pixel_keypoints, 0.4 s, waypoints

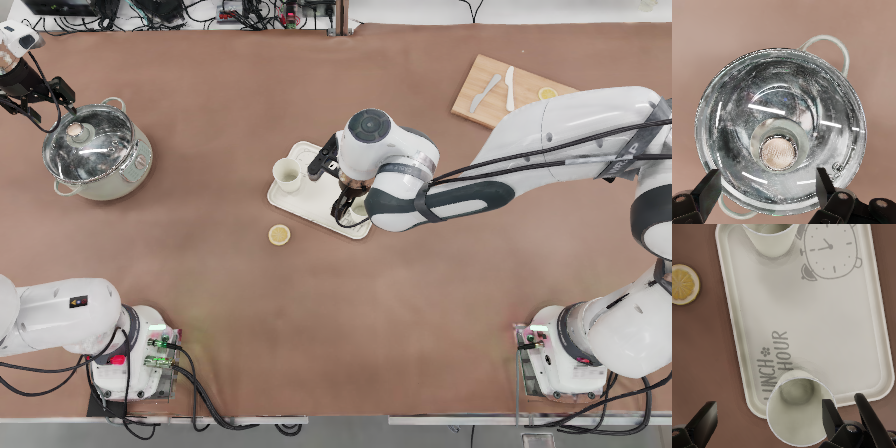R 36 -59 993, -6 30 95, 54 -79 28, 84. L -667 -259 956, -1 35 93, 97 -24 10, 75. Camera 1048, -1 -35 -94

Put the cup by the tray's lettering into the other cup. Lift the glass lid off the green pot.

R544439490524493490547441492 L191295516246338514209350516
